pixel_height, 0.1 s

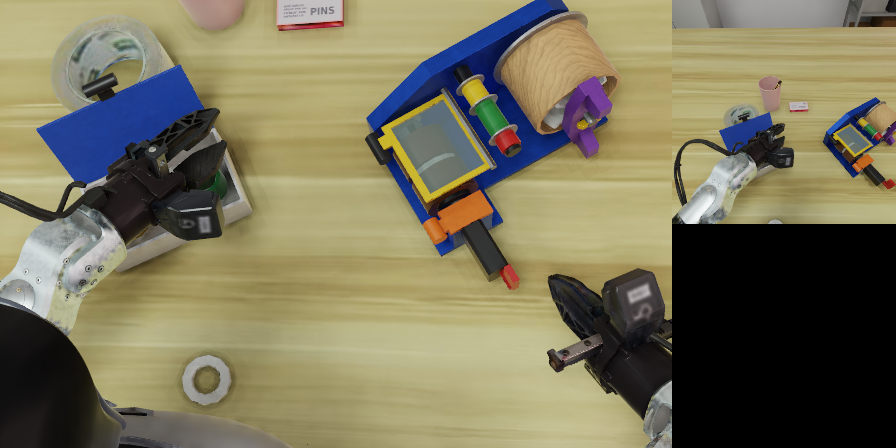R 70 806 199, -51 39 77, -85 -33 -41, 0. L -220 766 336, 57 36 74, 6 -91 41, 34. Camera 877, -14 94 31, 99 14 0

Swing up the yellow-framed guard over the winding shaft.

R561286071500500500500 L256149095510512506499
